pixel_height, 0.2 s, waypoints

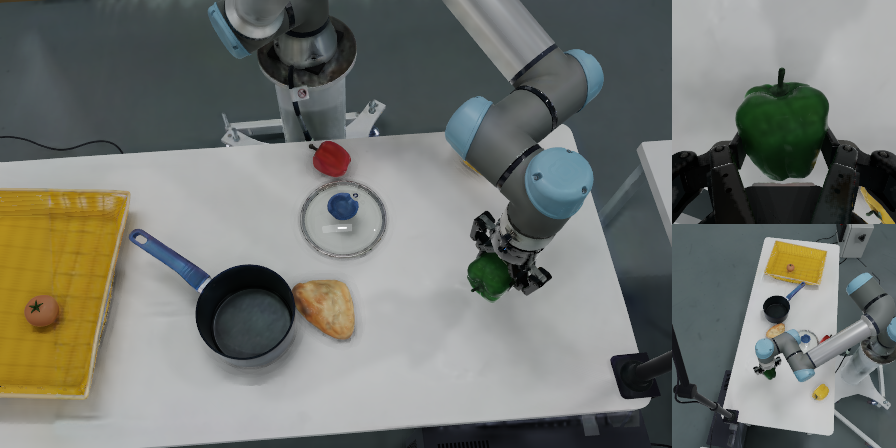R 251 890 347, -1 100 1, -60 -1 80, 67. Camera 1020, -2 90 44, 100 2 0

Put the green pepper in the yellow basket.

R498268139499500499461
